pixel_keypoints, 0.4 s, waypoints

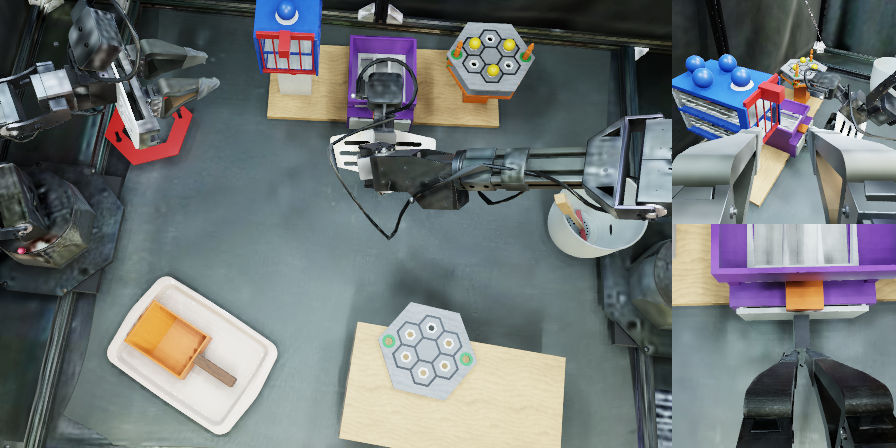R 70 -124 966, 2 -30 95, 100 3 -1, 1. L -160 -186 731, 87 -30 39, 42 87 -26, 29. Camera 916, 1 -30 -96

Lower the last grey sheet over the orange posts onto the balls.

R565419437537405445560404449 L268303500377298499361245501
